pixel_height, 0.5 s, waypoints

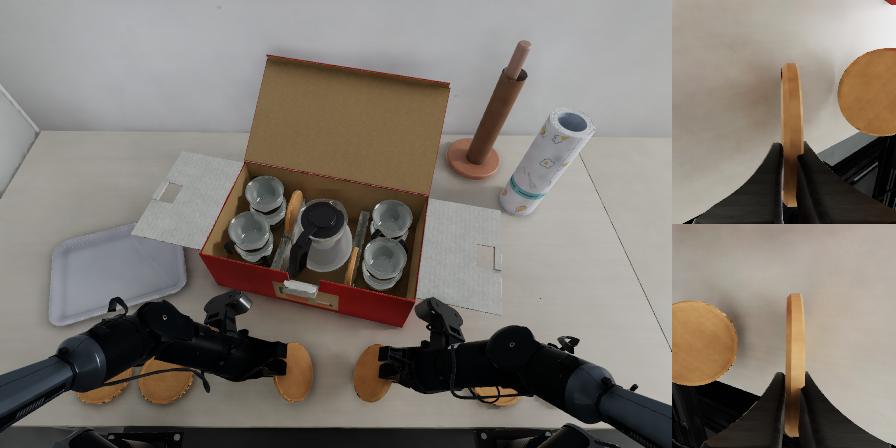R 94 644 131, -61 79 11, 77 62 -15, 7. L -90 641 137, 61 79 -1, 79 -61 0, 7. Camera 718, 1 84 54, 100 -1 0

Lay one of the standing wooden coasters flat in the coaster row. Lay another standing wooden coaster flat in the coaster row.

R389372073500500500537 L276367077500500500536
